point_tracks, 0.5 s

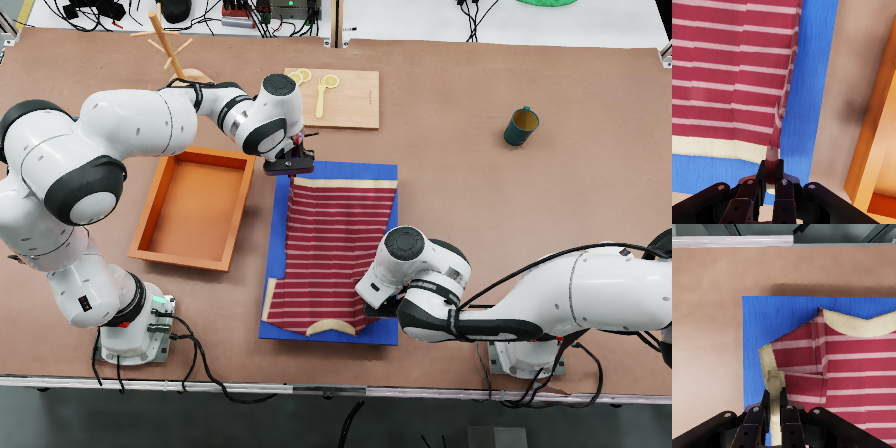R 116 172 1148, -2 41 91, -100 -1 -1, 12. L -123 -144 1280, -2 43 90, -100 7 -6, 12. Camera 1282, 2 -40 -92
0: (388.4, 279.0, 1.039)
1: (389.0, 293.4, 1.148)
2: (376.2, 293.2, 1.148)
10: (288.6, 147.1, 1.172)
11: (285.9, 172.5, 1.279)
12: (297.4, 171.7, 1.281)

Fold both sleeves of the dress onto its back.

0: (387.7, 275.8, 1.021)
1: (385.9, 290.3, 1.131)
2: (377.6, 290.1, 1.131)
10: (288.9, 143.3, 1.154)
11: (288.1, 167.8, 1.263)
12: (295.4, 167.5, 1.264)
